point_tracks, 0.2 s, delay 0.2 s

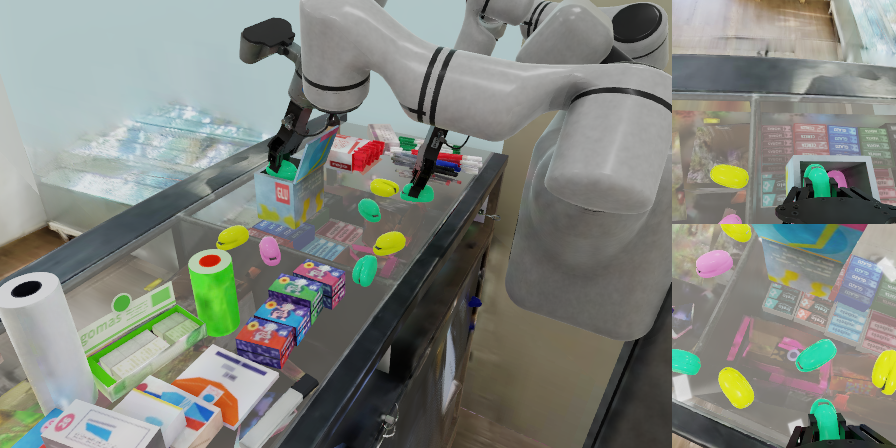R 140 -65 886, -27 81 52, 11 -51 85, 22. L -97 -107 865, -35 62 70, 50 -51 70, 21. Camera 463, 0 -86 -51
0: (440.2, 126.0, 0.824)
1: (415.0, 193.0, 0.868)
2: (414.5, 182.5, 0.904)
10: (300.5, 108.3, 0.781)
11: (286.6, 157.6, 0.880)
12: (273.0, 167.5, 0.851)

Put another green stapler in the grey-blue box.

0: (424.5, 99.0, 0.822)
1: (397.9, 164.7, 0.875)
2: (399.9, 157.7, 0.901)
10: (300.0, 109.0, 0.781)
11: (288.0, 157.1, 0.883)
12: (271.0, 169.5, 0.847)
